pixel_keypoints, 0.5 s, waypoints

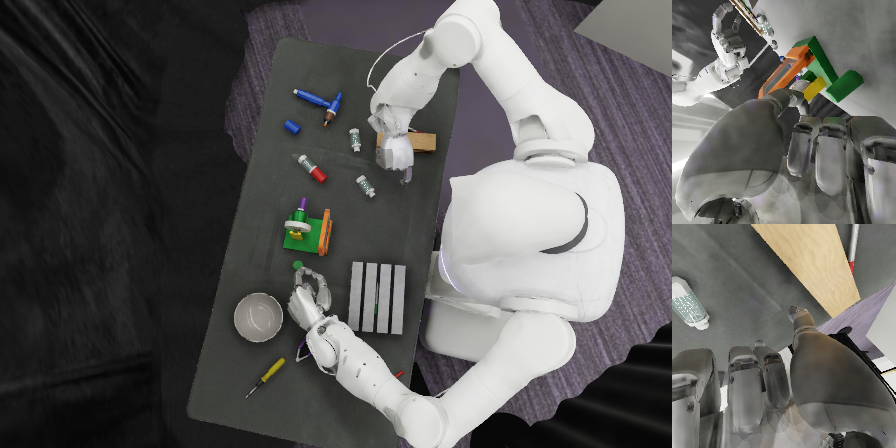R 187 -170 1408, 0 21 98, 8 -98 21, 65, tips -59 -52 201, -58 -130 199, -28 -72 101, -7 -73 95, 13 -82 86. L -66 128 1320, 14 -73 66, -99 -16 3, 0, tips -40 86 186, -42 91 186, -26 75 101, -7 77 96, 12 80 85. Camera 1402, 0 -21 -98

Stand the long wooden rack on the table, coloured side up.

R569378504563424503564378504t500500500i500500500 L468625500473569500480570500t500500500i500500500
